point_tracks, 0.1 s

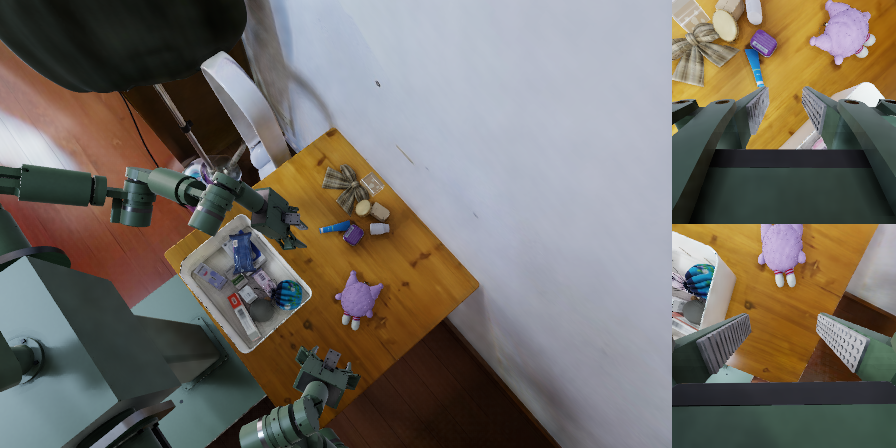R -11 321 1018, 11 5 99, 90 42 -12, 78. L -92 33 1138, 36 33 87, -4 94 -34, 42. Camera 1239, 0 -28 -96
0: (325.0, 373.9, 0.898)
1: (313.3, 349.5, 1.023)
2: (350.1, 368.0, 1.012)
10: (280.2, 220.9, 1.034)
11: (300.8, 247.4, 1.128)
12: (302.4, 225.2, 1.149)

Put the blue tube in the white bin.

0: (325.0, 373.9, 0.898)
1: (313.0, 349.3, 1.023)
2: (350.4, 368.2, 1.012)
10: (294.8, 215.8, 1.058)
11: (317.2, 237.2, 1.156)
12: (314.1, 215.0, 1.175)
